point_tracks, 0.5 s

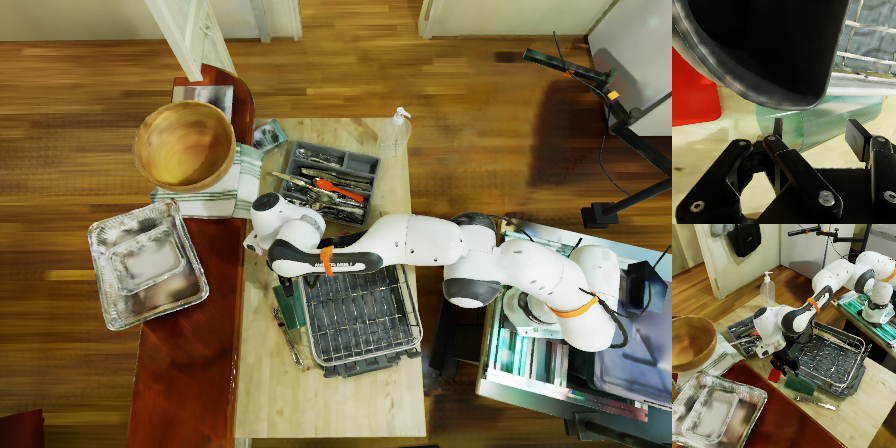R -148 186 1140, 6 70 72, 34 66 -67, 57. Camera 1239, 0 -29 -96
0: (280.1, 261.0, 1.055)
1: (283.5, 276.4, 1.166)
2: (289.9, 296.3, 1.115)

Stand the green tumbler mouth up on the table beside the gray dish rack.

0: (282.2, 266.1, 1.066)
1: (286.9, 286.0, 1.164)
2: (289.6, 295.5, 1.139)
